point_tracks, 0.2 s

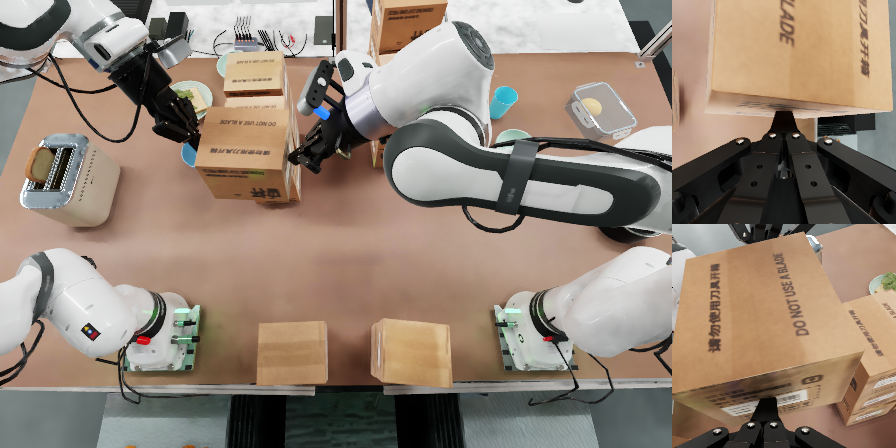R -76 -123 631, -68 23 70, 21 -85 48, 0. L -252 -143 635, 47 67 57, 1 64 -77, 1. Camera 1025, -1 -36 -93
0: (339.2, 131.2, 0.547)
1: (294.0, 162.3, 0.626)
2: (296.9, 154.3, 0.635)
10: (152.9, 90.8, 0.566)
11: (200.9, 150.6, 0.627)
12: (204.2, 145.5, 0.642)

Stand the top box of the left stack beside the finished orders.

0: (334.9, 152.3, 0.545)
1: (292.1, 183.3, 0.625)
2: (294.5, 174.8, 0.635)
10: (165.4, 122.4, 0.566)
11: (211.4, 178.8, 0.631)
12: (214.1, 172.9, 0.646)
